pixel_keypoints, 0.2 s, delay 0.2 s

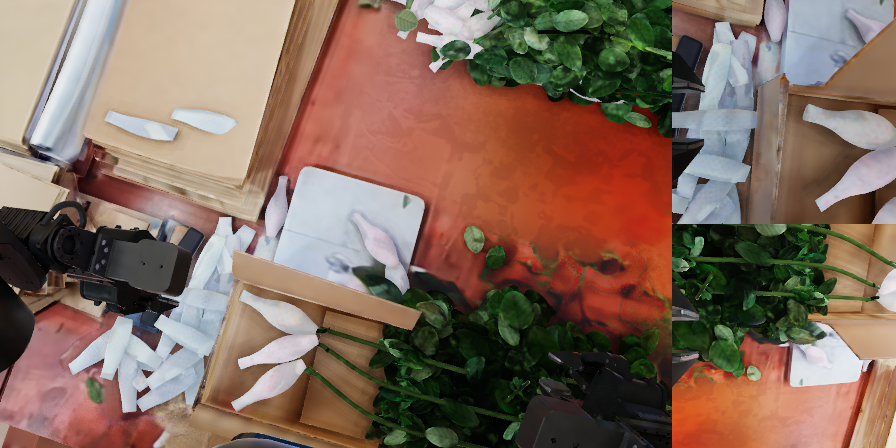R 230 153 774, -26 -24 93, 30 -94 -16, 24. L -201 72 911, 41 27 87, -21 96 -20, 35. Camera 1002, 0 -20 -98

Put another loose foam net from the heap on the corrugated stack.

R797810500717750500730698501 L266561501327631501340559501
